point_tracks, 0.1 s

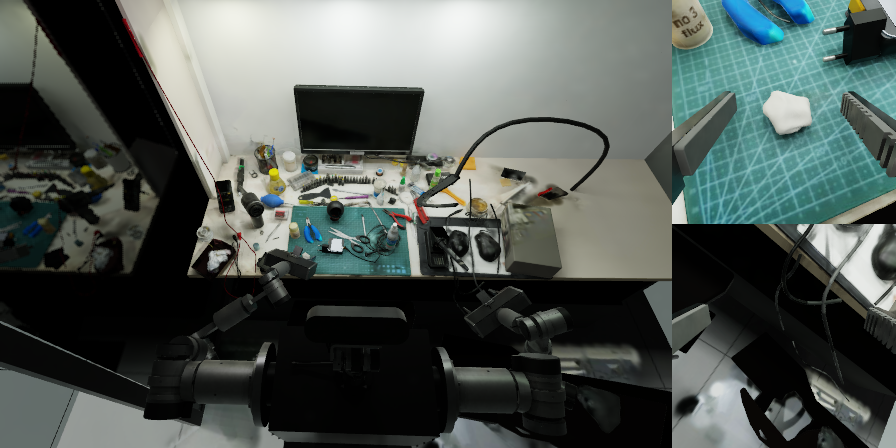R 445 240 1128, 2 0 100, 81 -58 -2, 92. L -114 117 1344, 28 -13 95, 92 30 -23, 64. Camera 1200, -1 -57 -82
0: (494.4, 310.0, 1.008)
1: (463.8, 311.2, 1.129)
2: (493.2, 290.4, 1.127)
10: (292.5, 262.7, 1.229)
11: (315.6, 259.0, 1.334)
12: (295.2, 251.7, 1.353)

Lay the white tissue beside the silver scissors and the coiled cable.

0: (494.3, 309.9, 1.008)
1: (463.7, 311.1, 1.129)
2: (493.1, 290.4, 1.127)
10: (292.7, 263.2, 1.232)
11: (315.5, 259.3, 1.336)
12: (295.5, 252.2, 1.356)
